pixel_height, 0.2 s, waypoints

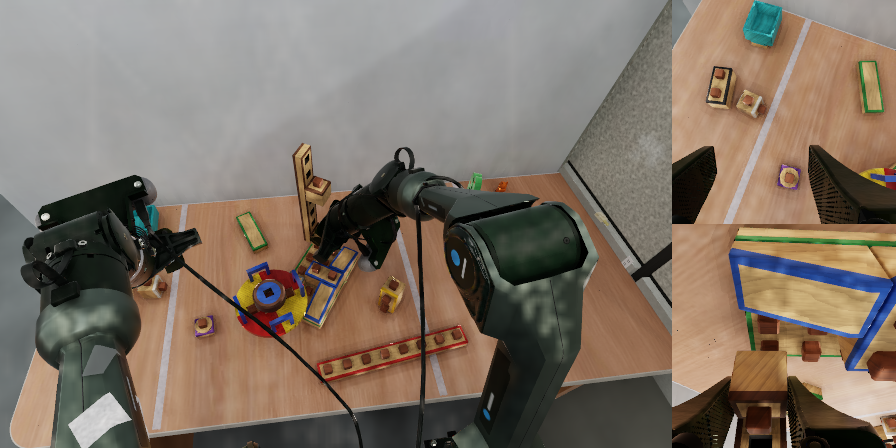R -26 595 422, -51 82 25, -43 1 -90, 31. L -263 458 271, -25 85 46, 88 0 48, 59. Camera 657, 0 80 60, 100 0 0

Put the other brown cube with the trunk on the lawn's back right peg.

R321234057499501500469 L143265199500500500501
